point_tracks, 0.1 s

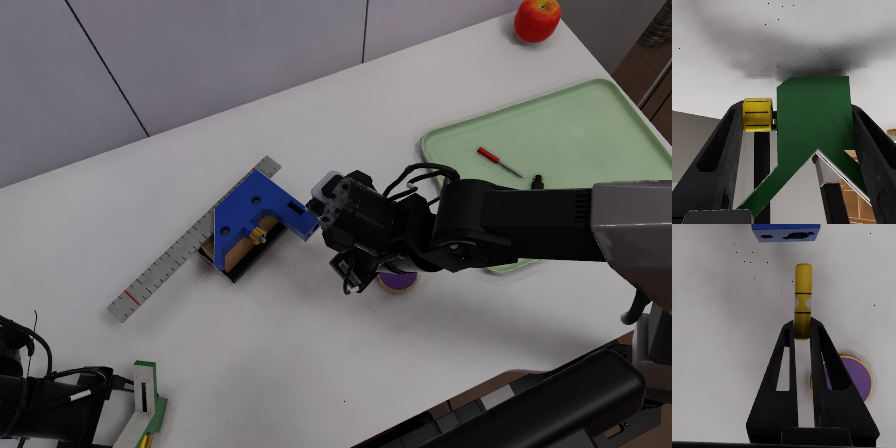R 17 33 651, -38 7 92, 67 -67 32, 9. L -245 249 610, 62 39 68, 11 -90 42, 62. Camera 687, 0 -41 -91
0: (391.3, 246.0, 0.540)
1: (341.2, 255.7, 0.646)
2: (355.5, 240.9, 0.655)
10: (43.3, 408.6, 0.528)
11: (150.3, 387.3, 0.627)
12: (132.2, 457.0, 0.593)

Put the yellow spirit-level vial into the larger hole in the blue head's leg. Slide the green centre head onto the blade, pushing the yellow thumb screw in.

0: (391.3, 246.0, 0.540)
1: (343.4, 253.4, 0.647)
2: (353.3, 243.2, 0.654)
10: (43.4, 409.2, 0.527)
11: (149.6, 391.3, 0.623)
12: (134.6, 451.3, 0.594)
